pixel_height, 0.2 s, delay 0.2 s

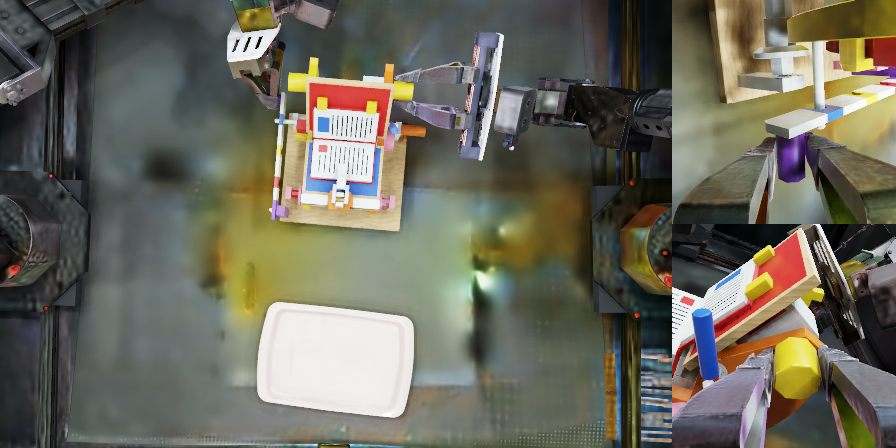R 78 689 196, -100 2 8, 7 -42 91, 23. L -94 774 211, 21 71 -67, -9 -67 -74, 13. Camera 846, -1 100 4, 100 1 0

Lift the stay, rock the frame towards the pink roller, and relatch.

R403090154496500500477 L272097072499500500519
